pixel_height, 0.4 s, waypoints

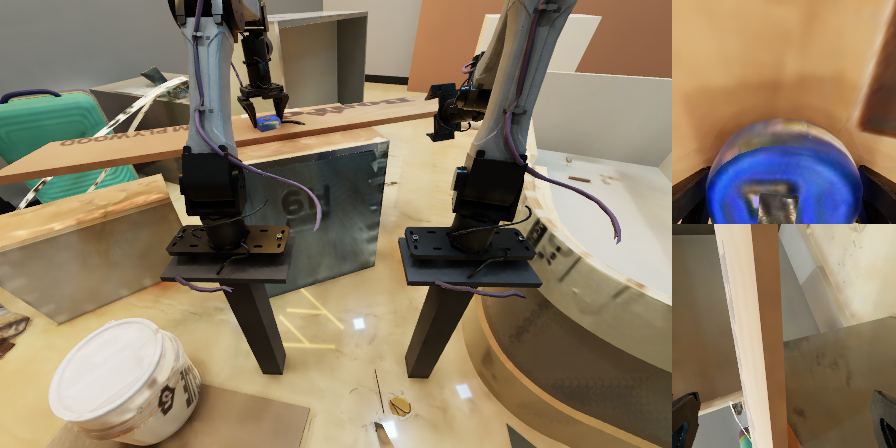R 266 254 781, -30 42 86, 13 91 -40, 89. L -200 253 765, 1 100 -3, 83 1 56, 71. Camera 802, -1 64 77, 100 1 0

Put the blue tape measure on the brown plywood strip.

R430117548500500500501 L268121546501498501518
